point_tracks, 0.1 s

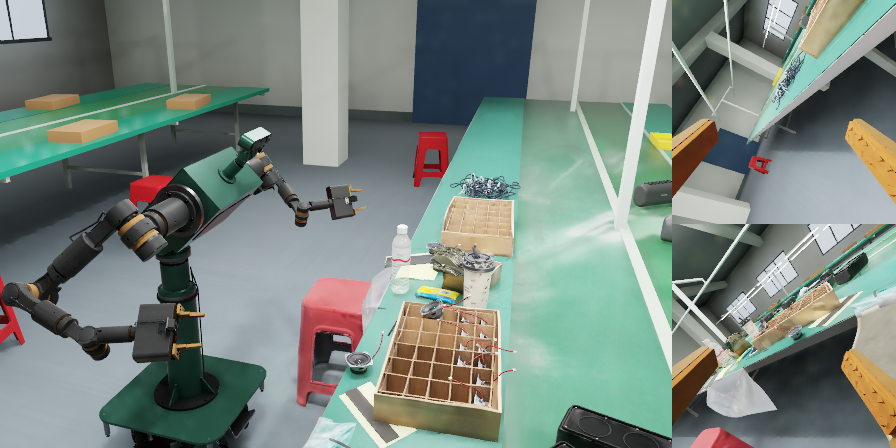R -341 262 1477, 100 -6 -4, 3 85 -53, 72. L 110 -109 2611, 89 -14 43, 19 98 -8, 72. Base. Camera 897, 0 -94 -34
0: (150.2, 332.8, 1.482)
1: (199.7, 312.9, 1.502)
2: (196.3, 347.9, 1.453)
10: (336.7, 202.6, 2.559)
11: (363.2, 209.4, 2.608)
12: (359.1, 188.9, 2.615)
base: (0.000, 0.000, 0.000)

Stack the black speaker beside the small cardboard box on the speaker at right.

base: (0.009, -0.003, 0.003)
